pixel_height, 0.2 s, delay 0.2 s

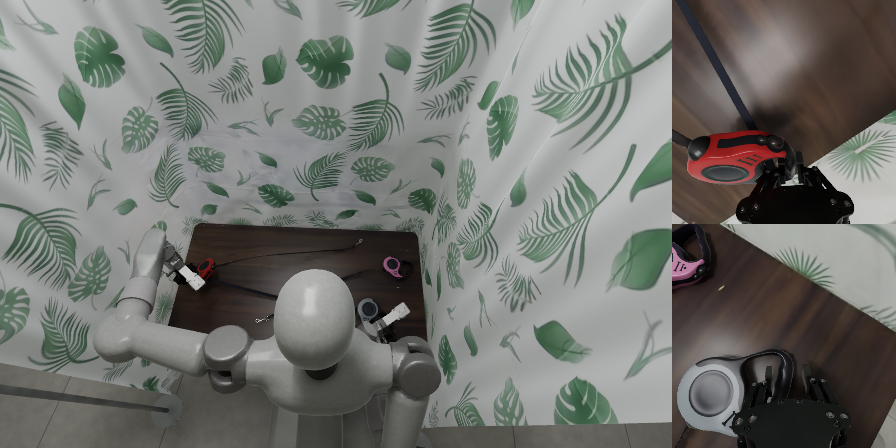R 229 1331 338, 49 81 34, 58 -1 -82, 36. L -529 1298 503, 9 99 -6, -60 0 -80, 13. Camera 1388, 2 86 51, 100 -2 0

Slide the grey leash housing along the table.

R387328027498510503501 L191280090500500500487
